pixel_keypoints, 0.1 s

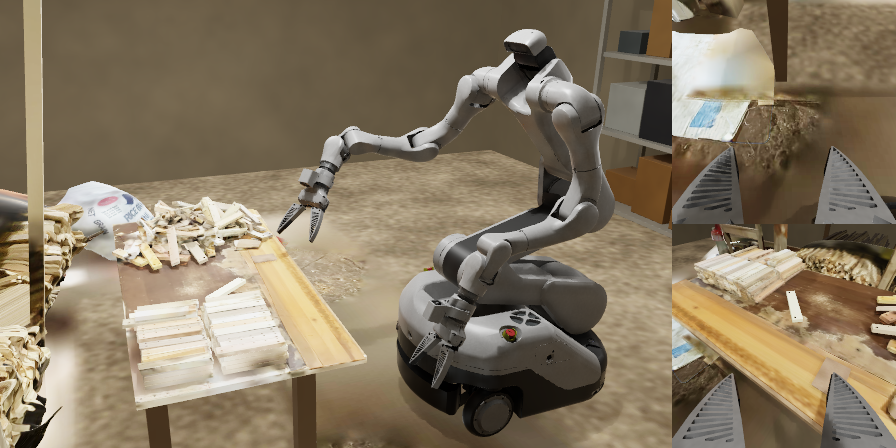R -131 35 2153, -40 86 -31, -82 -19 53, 119. L 248 418 1868, -46 88 12, -36 -31 88, 119. Base. Camera 869, 0 -94 -34

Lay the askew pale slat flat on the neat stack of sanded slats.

R475469500 L608667500 B510500505
